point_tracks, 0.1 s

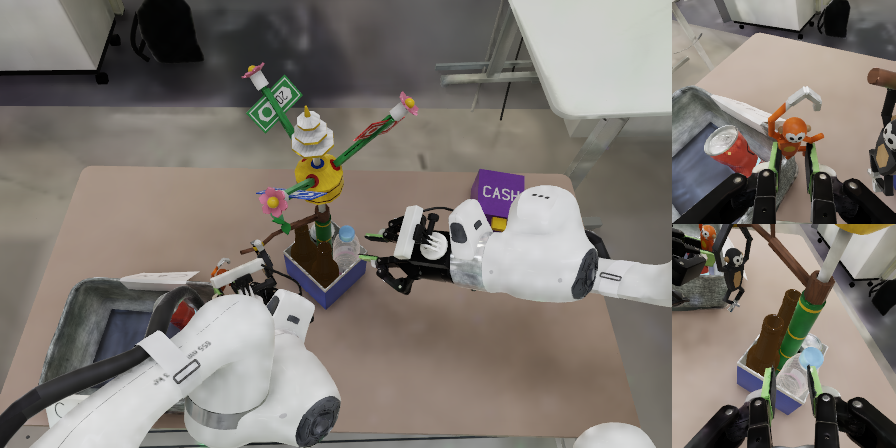R 60 41 838, -78 -7 63, 25 -95 20, 33. L -190 113 839, -50 -36 79, 86 -33 39, 26. Camera 952, 0 -51 -86
0: (433.1, 255.6, 0.763)
1: (367.1, 262.6, 0.833)
2: (374.3, 233.2, 0.843)
10: (251.4, 325.4, 0.744)
11: (239.0, 284.2, 0.848)
12: (214.2, 294.3, 0.831)

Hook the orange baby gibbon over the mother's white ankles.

0: (433.0, 255.5, 0.763)
1: (367.1, 262.4, 0.833)
2: (374.2, 233.2, 0.843)
10: (263.0, 331.7, 0.767)
11: (242.7, 293.4, 0.865)
12: (232.1, 297.9, 0.858)
